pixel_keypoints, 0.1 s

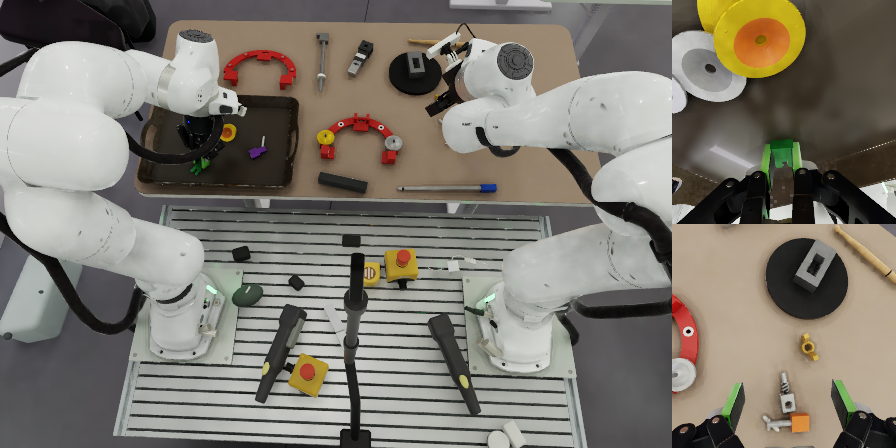R 273 -313 1194, -14 -6 99, 81 -59 8, 88. L -348 -164 1230, -18 65 74, 85 48 -22, 22. Camera 1073, -1 -41 -91

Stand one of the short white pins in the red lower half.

L365350500370409502363402498
